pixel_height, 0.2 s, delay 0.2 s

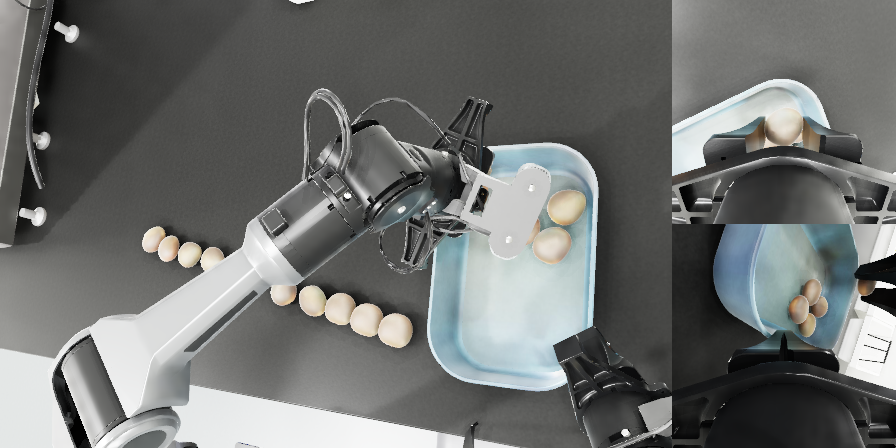R -106 623 49, -30 58 76, -25 -82 52, 0. L -205 606 209, 0 97 24, 53 -20 83, 37. Camera 693, -50 83 26, 86 52 0

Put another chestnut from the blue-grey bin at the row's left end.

R594347067498500500500 L468187092501501499480
